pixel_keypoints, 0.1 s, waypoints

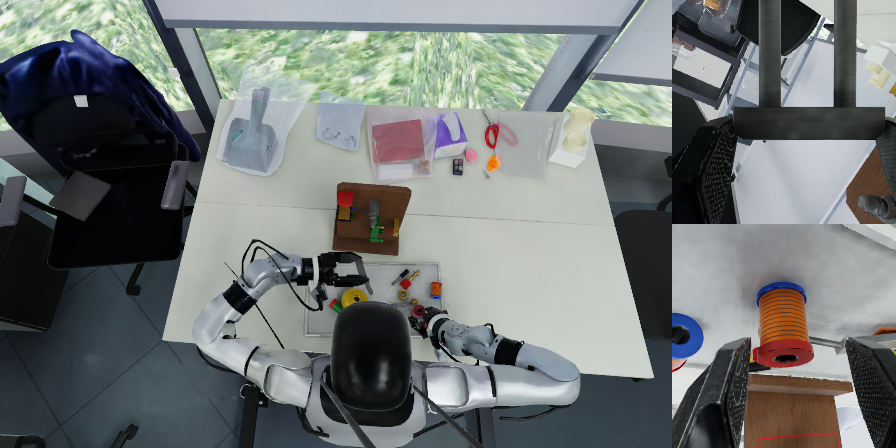R 209 228 987, -28 -9 96, -90 38 -22, 47. L 54 98 868, 97 2 25, -18 -60 78, 64. Camera 1038, -1 -41 -91

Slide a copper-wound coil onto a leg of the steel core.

R603654525591623522571639527 L471567501521551495528584507
